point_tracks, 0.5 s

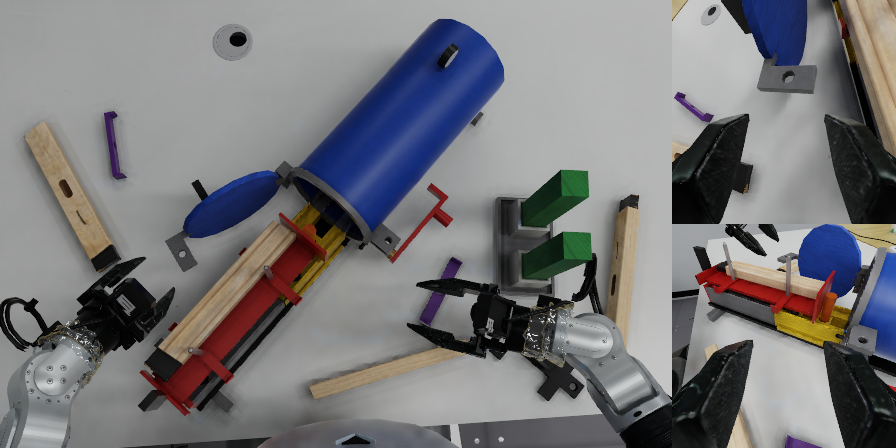R 96 93 688, -93 -18 31, 26 -94 23, 43. L -216 65 725, 38 -50 78, 65 74 15, 46. Camera 839, 0 -23 -97
0: (532.8, 332.1, 0.650)
1: (415.7, 334.2, 0.681)
2: (428.4, 280.0, 0.695)
10: (81.4, 345.6, 0.632)
11: (172.5, 299.2, 0.730)
12: (133.5, 258.7, 0.720)

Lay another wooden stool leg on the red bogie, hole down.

0: (532.8, 332.0, 0.650)
1: (415.6, 334.5, 0.680)
2: (428.4, 279.6, 0.695)
10: (36.7, 339.7, 0.649)
11: (122.4, 292.7, 0.756)
12: (92.5, 245.7, 0.723)
